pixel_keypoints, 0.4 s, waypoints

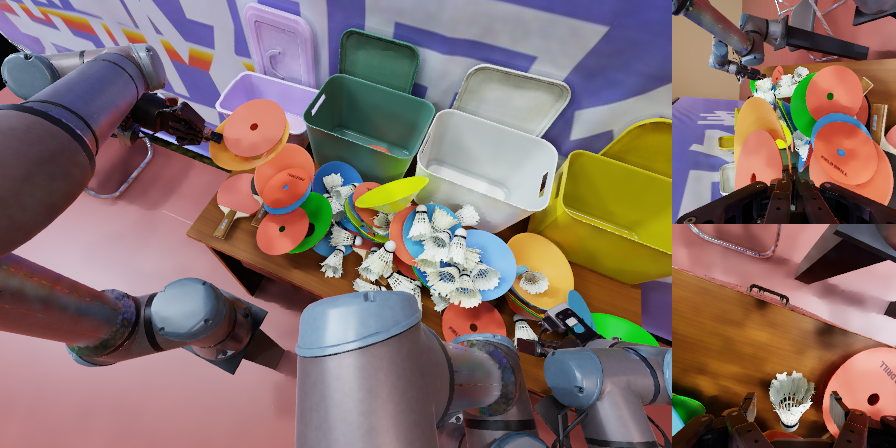R 455 274 708, -5 21 98, -99 -11 -3, 76. L -270 -193 703, 89 32 31, -42 35 84, 2. Camera 804, 1 -47 -88

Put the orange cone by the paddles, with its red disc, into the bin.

R730689552701672545679670545 L400251458442318487446314496
